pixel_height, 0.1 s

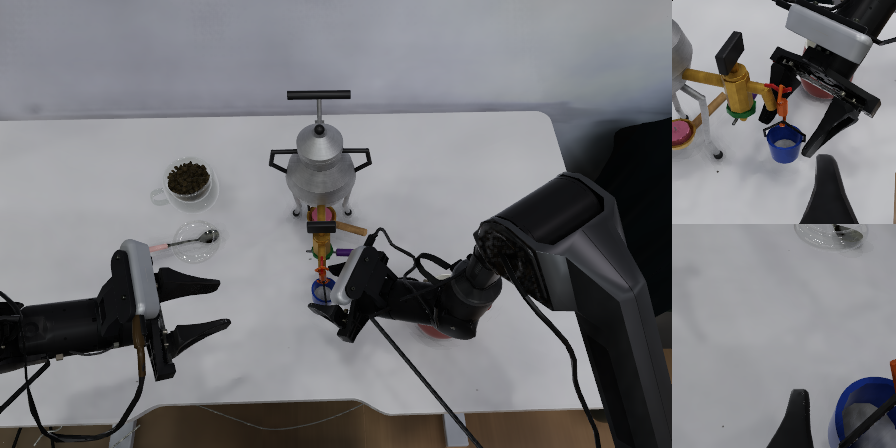R -8 751 305, -77 54 33, 40 0 92, 63. L -142 590 217, 85 42 31, 34 0 -94, 43. Camera 850, 1 87 49, 100 -1 0

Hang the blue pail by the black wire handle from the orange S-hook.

R328290100499500499502 L214306260500500500501
